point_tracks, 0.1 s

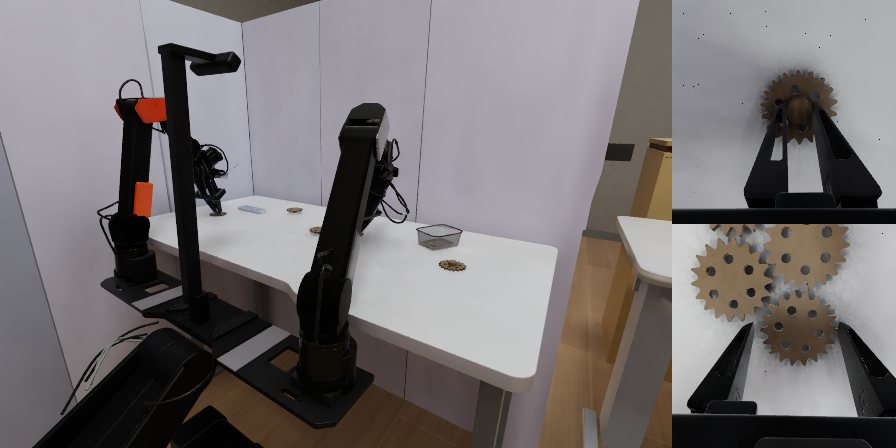R 50 20 942, -34 74 58, 72 -18 67, 67. L -432 -51 1188, 15 75 64, 93 11 -34, 19. Camera 306, 0 -96 -28
0: (370.3, 198.4, 0.873)
1: (342.9, 234.2, 0.913)
2: (363.5, 228.2, 0.971)
10: (204.0, 182.6, 1.112)
11: (221.8, 210.6, 1.182)
12: (213.0, 209.6, 1.195)

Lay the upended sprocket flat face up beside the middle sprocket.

0: (372.2, 192.0, 0.868)
1: (342.9, 226.6, 0.910)
2: (364.2, 222.4, 0.966)
10: (204.0, 182.1, 1.111)
11: (219.7, 210.1, 1.184)
12: (215.2, 209.6, 1.191)
